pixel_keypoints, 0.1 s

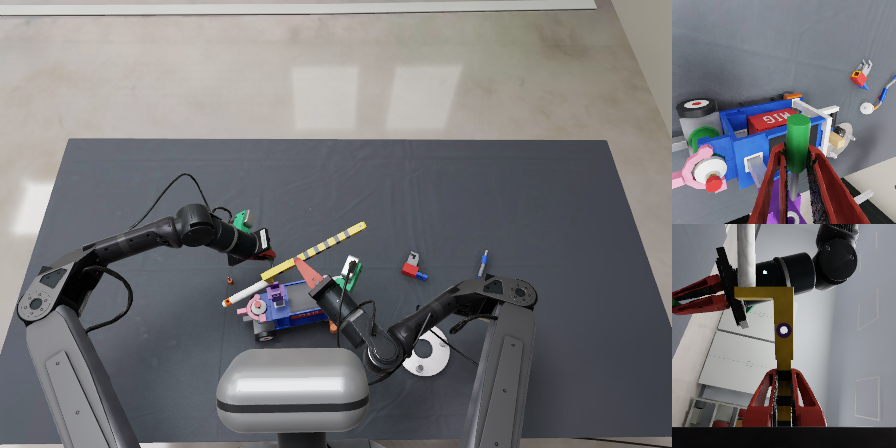R -72 80 883, -65 -68 33, -16 -30 -94, 12. L -156 77 1052, 49 31 82, 85 -38 -36, 12. Camera 1208, 2 -45 -89

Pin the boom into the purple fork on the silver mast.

R497641506457574496455571508 L399529500437548502430552498
